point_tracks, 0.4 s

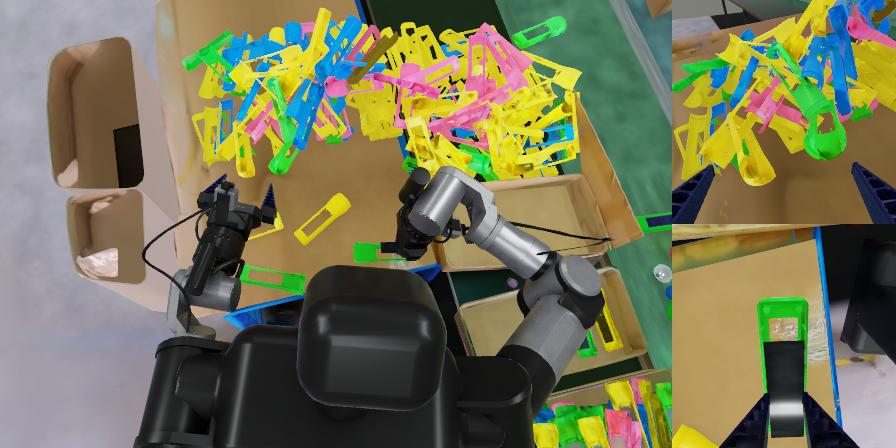R 149 52 1150, -7 33 94, 5 94 -33, 26. L -198 -93 1095, 19 -81 56, 98 22 -2, 103. Camera 1231, 1 -32 -95
0: (410.6, 229.7, 1.037)
1: (398.6, 236.7, 1.157)
2: (400.4, 255.5, 1.142)
10: (230.7, 225.9, 1.028)
11: (274.4, 188.3, 1.094)
12: (220.7, 176.4, 1.097)

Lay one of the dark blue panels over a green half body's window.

0: (408.5, 231.7, 1.052)
1: (396.8, 239.2, 1.172)
2: (398.4, 256.2, 1.158)
